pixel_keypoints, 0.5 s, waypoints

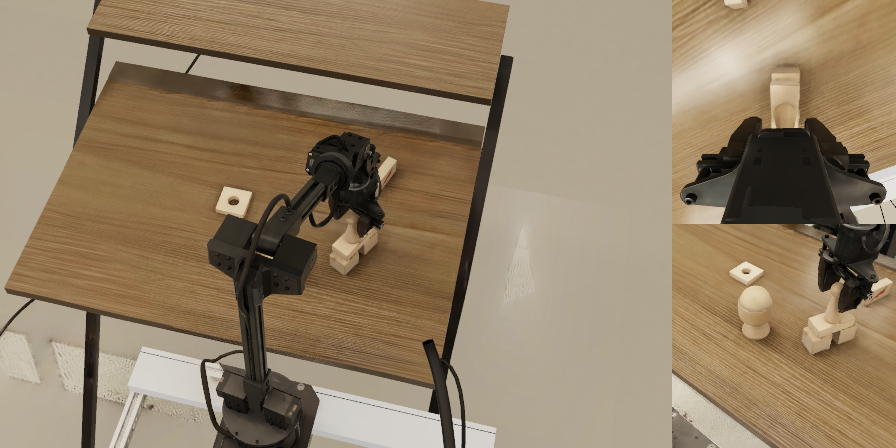R 24 -7 1310, 0 55 83, 76 54 -36, 35. Camera 1182, 0 -55 -84

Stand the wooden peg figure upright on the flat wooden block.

R518386472498446477537487473
